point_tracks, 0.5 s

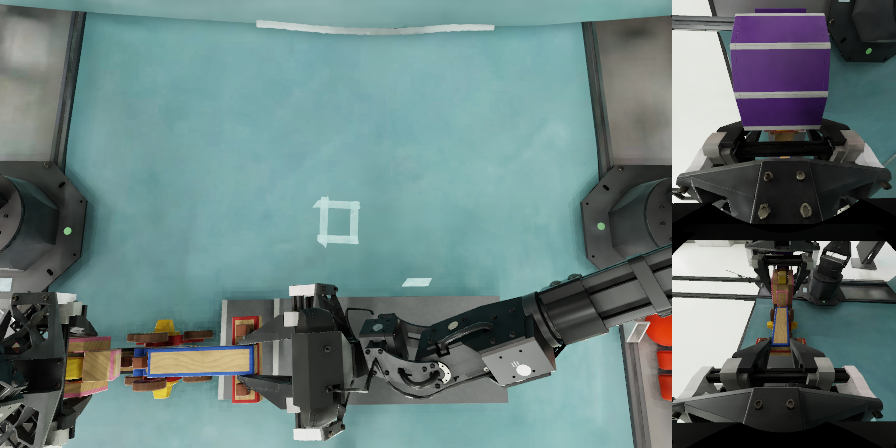R -92 151 501, -91 14 40, -5 -98 21, 31. L -285 160 507, 0 22 98, -3 -97 22, 63. Camera 668, 1 -21 -98
0: (353.1, 357.4, 0.454)
1: (253.9, 383.3, 0.496)
2: (253.3, 335.9, 0.507)
10: (6.2, 377.9, 0.389)
11: (86.0, 328.4, 0.516)
12: (79.0, 405.1, 0.497)

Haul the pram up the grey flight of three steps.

0: (339.7, 361.2, 0.423)
1: (242.4, 371.9, 0.479)
2: (242.3, 352.3, 0.483)
10: (9.7, 375.6, 0.392)
11: (86.1, 343.4, 0.514)
12: (83.2, 381.5, 0.505)
